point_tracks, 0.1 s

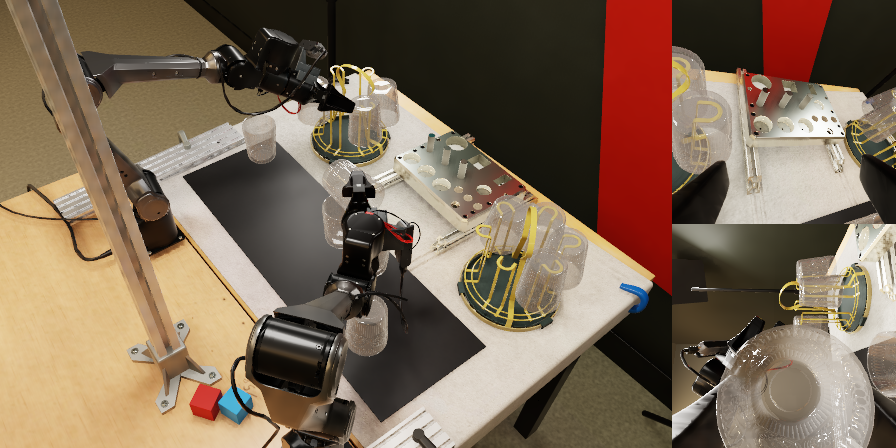R 39 -53 1065, -1 -68 73, 3 73 68, 75. L 8 -246 1214, 87 25 42, 33 32 -89, 89. Camera 969, 0 -68 -74
0: (360.2, 241.6, 0.977)
1: (357.5, 173.2, 1.033)
2: (357.7, 214.0, 1.098)
10: (286.6, 82.1, 1.164)
11: (349.7, 106.9, 1.165)
12: (331.4, 99.2, 1.262)

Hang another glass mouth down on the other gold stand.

0: (361.8, 239.3, 0.970)
1: (359.5, 176.5, 1.031)
2: (358.6, 198.3, 1.070)
10: (279.5, 117.5, 1.136)
11: (347.5, 125.7, 1.114)
12: (331.7, 137.3, 1.220)
